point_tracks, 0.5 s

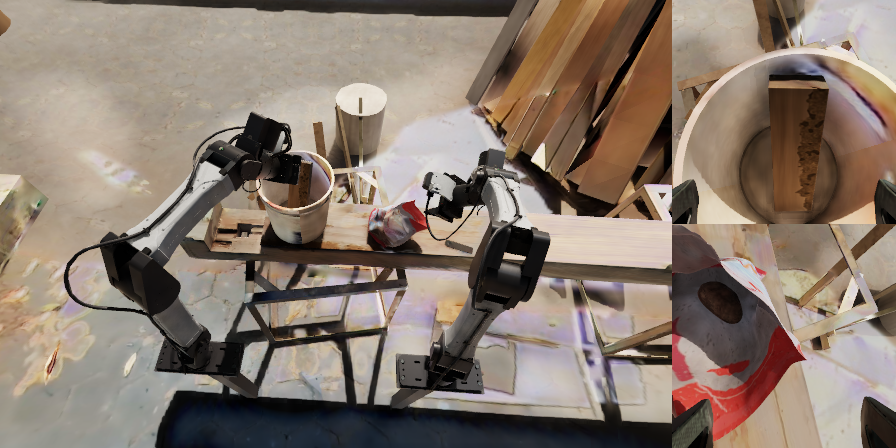R 269 -67 963, -53 4 85, 28 -94 22, 73. L -138 -144 856, 17 -15 97, 97 19 -14, 86. Camera 925, 1 -54 -84
0: (468.1, 195.2, 0.862)
1: (428.0, 215.5, 0.953)
2: (435.1, 185.0, 0.974)
10: (262.6, 165.6, 0.739)
11: (301.2, 169.8, 0.848)
12: (261.0, 162.9, 0.863)

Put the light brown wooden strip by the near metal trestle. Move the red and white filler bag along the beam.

0: (460.5, 193.2, 0.889)
1: (422.1, 213.5, 0.976)
2: (423.2, 185.8, 0.989)
10: (273.2, 163.8, 0.759)
11: (309.1, 165.0, 0.867)
12: (270.8, 158.9, 0.882)
